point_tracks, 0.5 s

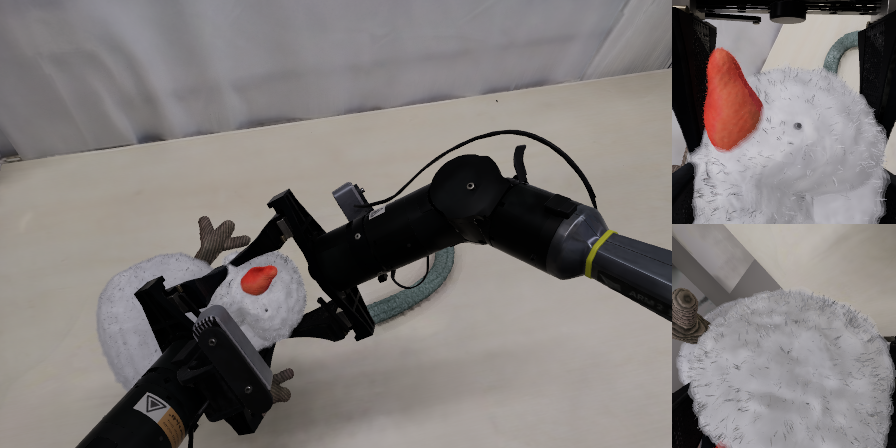R -69 70 522, -83 41 37, 51 83 24, 83. L -94 86 511, 33 -45 83, 49 83 26, 79. Camera 746, 0 -54 -84
0: (369.1, 246.8, 0.477)
1: (239.7, 251.8, 0.509)
2: (294.5, 332.2, 0.534)
10: (168.9, 399.5, 0.412)
11: (267.7, 349.1, 0.524)
12: (214.2, 270.3, 0.498)

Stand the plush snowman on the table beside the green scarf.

0: (369.1, 246.8, 0.477)
1: (251.4, 266.8, 0.516)
2: (284.3, 315.0, 0.531)
10: (168.6, 398.6, 0.412)
11: (256.6, 332.7, 0.519)
12: (224.8, 286.5, 0.504)
